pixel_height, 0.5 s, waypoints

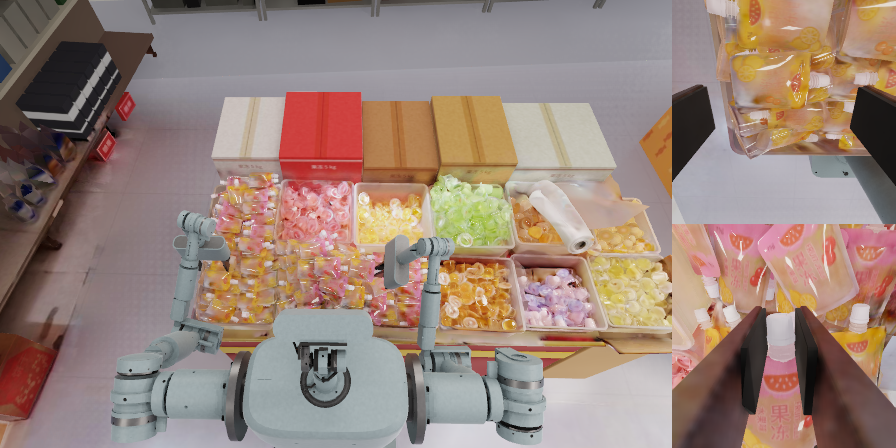R 128 1274 584, -33 93 18, -8 16 -98, 17. L -439 1257 602, -1 100 1, 100 1 -2, 88. Camera 1527, -1 85 52, 100 2 0

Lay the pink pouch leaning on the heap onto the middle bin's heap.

R378269263497497499494 L214266269500500500499
